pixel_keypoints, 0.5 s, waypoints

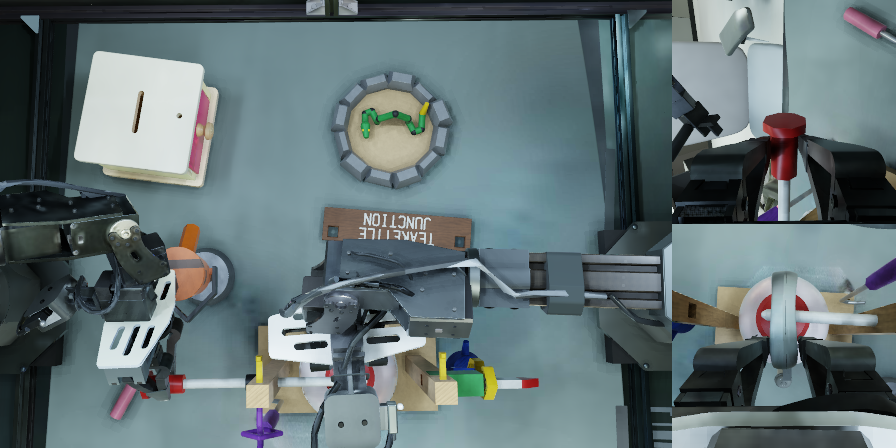R 13 150 661, 4 52 85, -100 7 0, 23. L -195 182 667, 1 84 54, -2 -54 84, 18. Camera 858, 0 -12 -99

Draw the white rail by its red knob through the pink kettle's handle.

R510637496521698497503700497 L361618500378729489375749512
